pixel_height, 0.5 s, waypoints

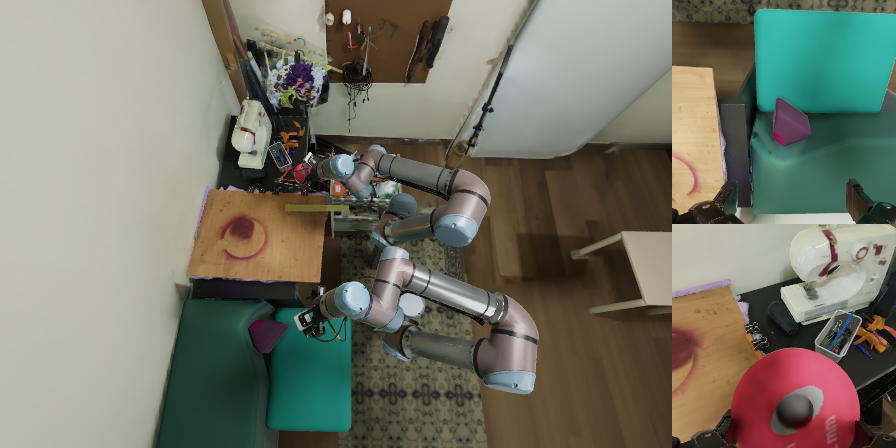R -129 1178 705, -51 80 32, 50 -3 87, 85. L -88 1045 115, -44 90 -3, 0 -3 -100, 87. Camera 1450, 0 93 38, 100 0 0

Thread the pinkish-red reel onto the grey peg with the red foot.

R292139333512521514460 L309314405500500500501
